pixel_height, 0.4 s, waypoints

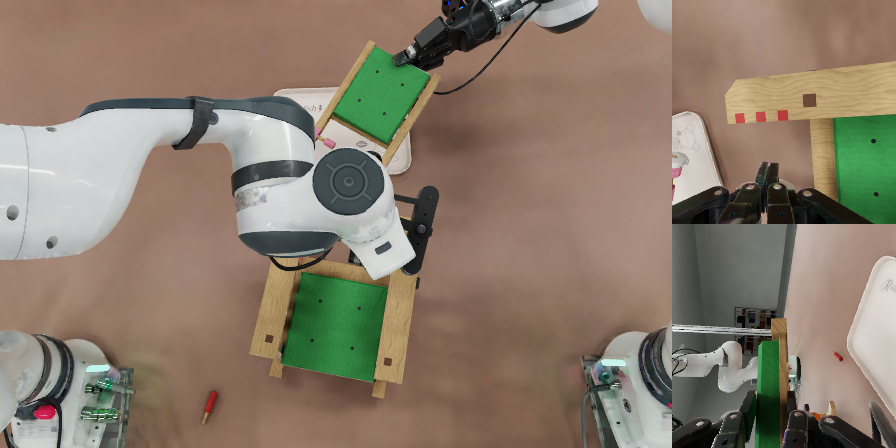R 100 802 606, -88 17 -44, 11 98 17, 26. L 36 814 286, 10 98 19, -27 21 -94, 0. Camera 1034, -2 94 35, 100 2 0

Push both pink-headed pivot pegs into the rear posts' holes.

R401065232500500500474 L361254215495440491501
